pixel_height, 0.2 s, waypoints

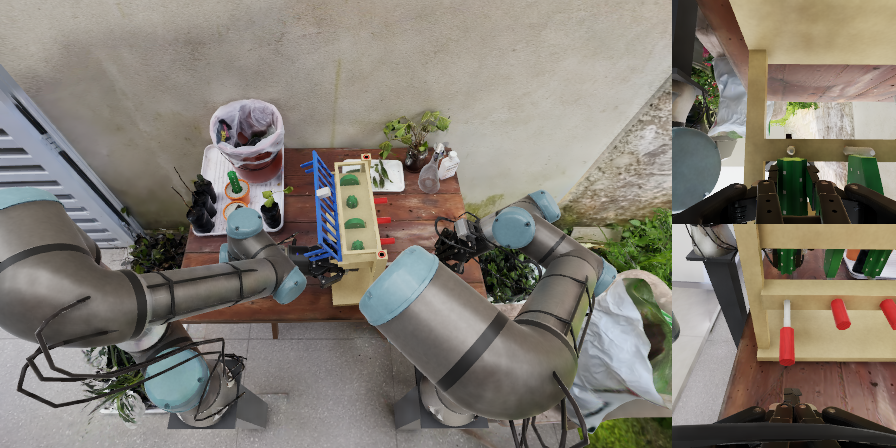R 248 902 435, -64 77 -5, -7 1 100, 1. L 45 868 417, 98 18 7, -7 0 100, 29. Camera 1036, 0 85 52, 100 0 0

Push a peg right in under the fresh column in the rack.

R430262134500500500499 L354261172500500500499
